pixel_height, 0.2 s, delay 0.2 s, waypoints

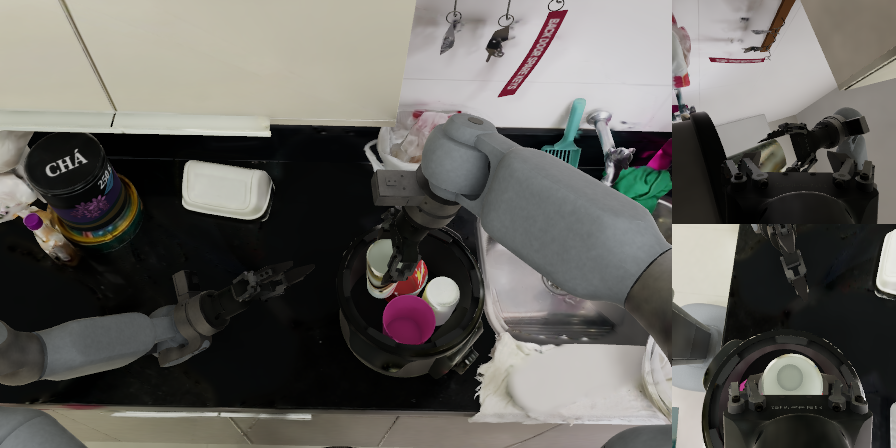R 87 819 387, -25 97 -1, -8 -1 100, 65. L -46 831 389, 83 -50 24, -40 -85 -34, 80. Camera 1308, 1 87 49, 100 -2 0

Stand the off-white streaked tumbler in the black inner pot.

R381267481499500500479 L301265477500499501501
